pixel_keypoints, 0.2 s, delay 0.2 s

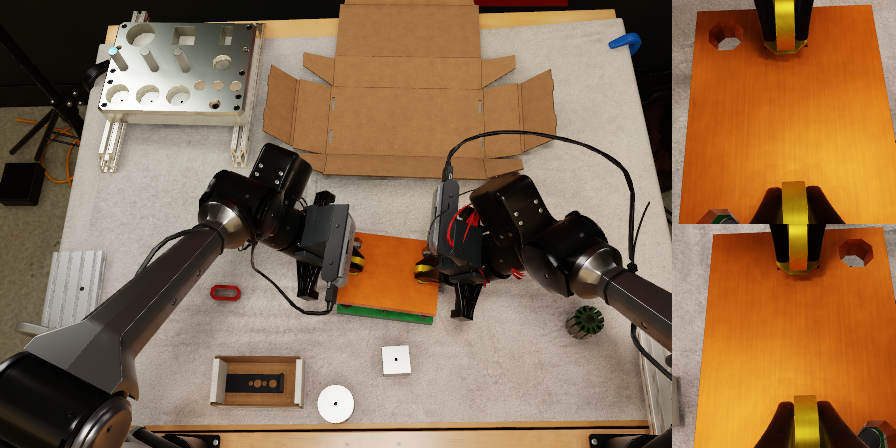R 121 64 783, -59 22 78, 15 -92 37, 9. L 23 52 794, 68 37 64, -16 92 -37, 9. Camera 853, -7 -37 -93

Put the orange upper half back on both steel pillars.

R658552513588584514589564510 L455516513517572513519551509
